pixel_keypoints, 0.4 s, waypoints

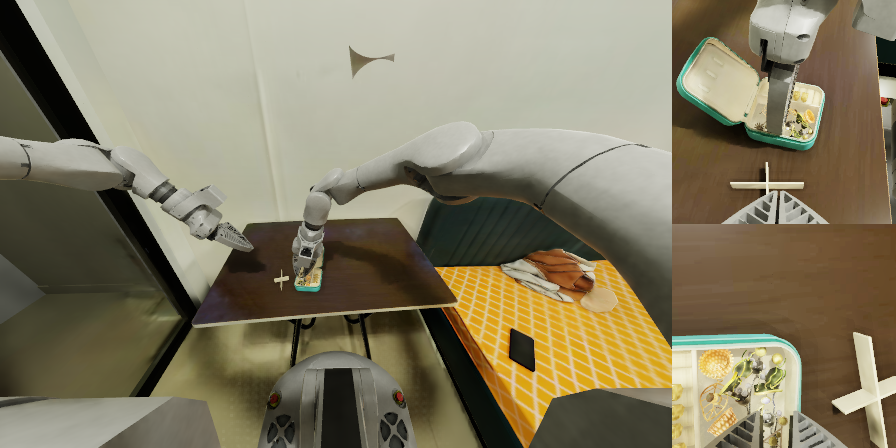R -134 189 720, -26 77 58, -96 -24 -12, 15. L -284 77 608, 59 62 52, 19 52 -83, 0. Base. Camera 580, 1 -85 -52

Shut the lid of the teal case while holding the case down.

R474534483473569483467567488 L379501499412538500413533500 B500500500
